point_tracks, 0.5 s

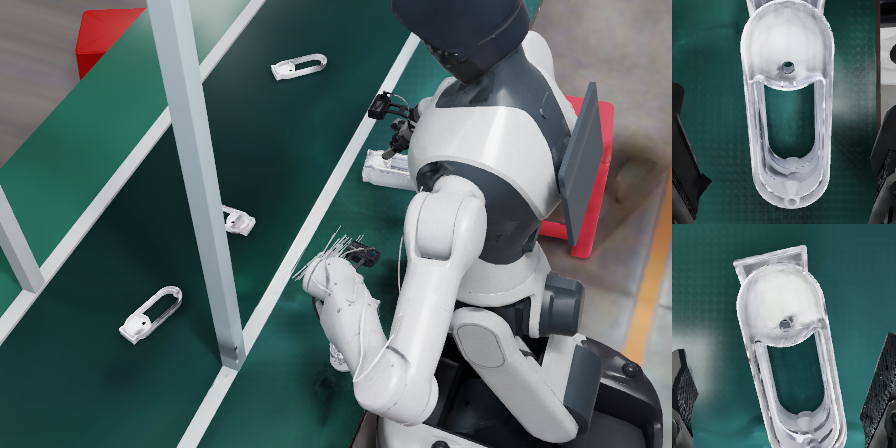R 141 -203 2154, -52 35 78, 38 -72 58, 89. L 46 182 1840, 21 27 94, 88 37 -30, 88. Camera 1670, 0 -63 -78
0: (418.6, 124.2, 2.061)
1: (383.3, 159.3, 2.122)
2: (397.9, 131.2, 2.186)
10: (346.1, 296.6, 1.727)
11: (378.9, 316.5, 1.824)
12: (335.4, 297.0, 1.856)

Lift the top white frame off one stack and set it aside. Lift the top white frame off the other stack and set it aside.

0: (424.9, 125.4, 2.068)
1: (391.1, 162.7, 2.124)
2: (401.2, 134.1, 2.190)
10: (344.0, 305.6, 1.734)
11: (376.6, 324.7, 1.831)
12: (333.0, 305.2, 1.863)
